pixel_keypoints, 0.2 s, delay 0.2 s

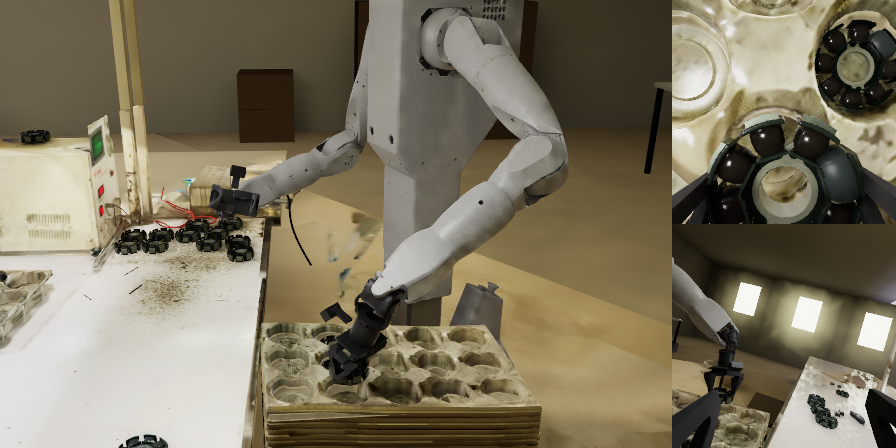R -266 -70 1875, 31 -9 -95, -94 -18 -29, 89. L 27 307 1488, -30 78 55, 63 -27 73, 81. Base. Head 0 63. Camera 858, 0 -94 -34

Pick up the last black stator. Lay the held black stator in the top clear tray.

R396469500423467501382456499 L533661497527707493502731500 B500500500
